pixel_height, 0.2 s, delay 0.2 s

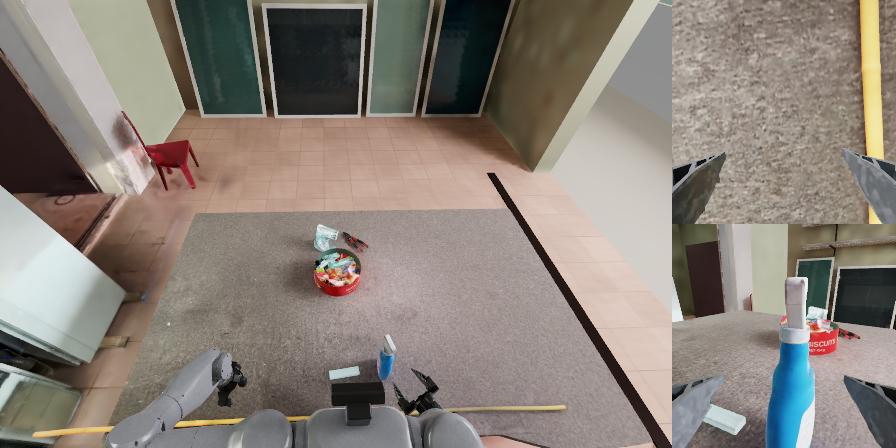R 249 1134 346, -53 9 84, 85 0 53, 82. L -371 1260 338, 5 100 -1, -6 0 -100, 82. Camera 1326, 1 72 69, 100 -1 0

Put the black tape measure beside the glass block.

R404378191500500500501 L209368083502506516501
